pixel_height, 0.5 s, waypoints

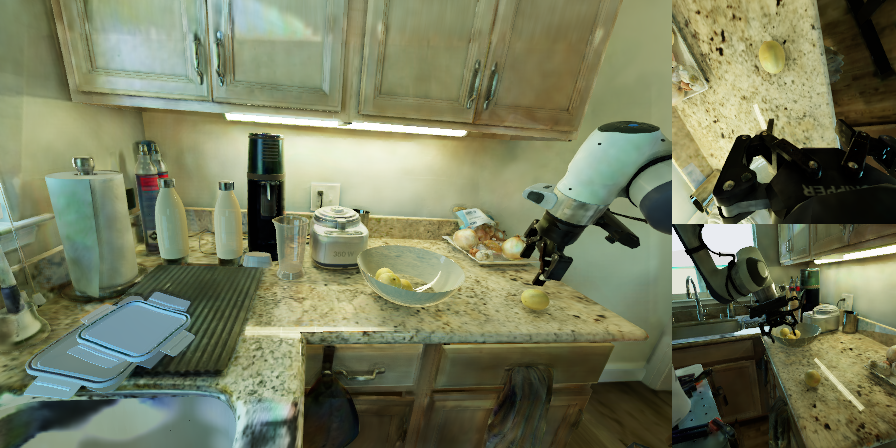R 490 272 582, 3 94 33, -21 33 -92, 84. Camera 427, 2 31 95, 100 -7 0

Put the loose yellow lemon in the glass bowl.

R550276114477506506501
